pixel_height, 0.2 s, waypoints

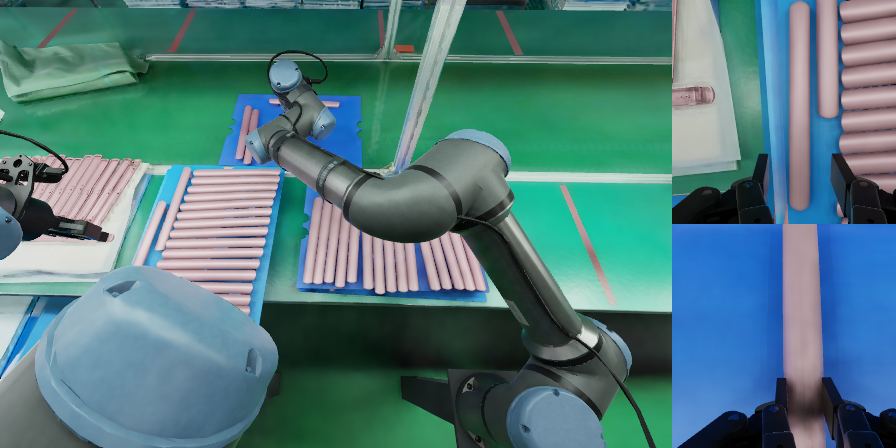R -120 691 736, 2 91 41, 100 0 -3, 25. L -533 530 251, 2 98 21, 100 0 -10, 44. Camera 733, -1 89 46, 100 1 0

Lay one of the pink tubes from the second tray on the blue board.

R304131034500501500475 L100238183500500500499
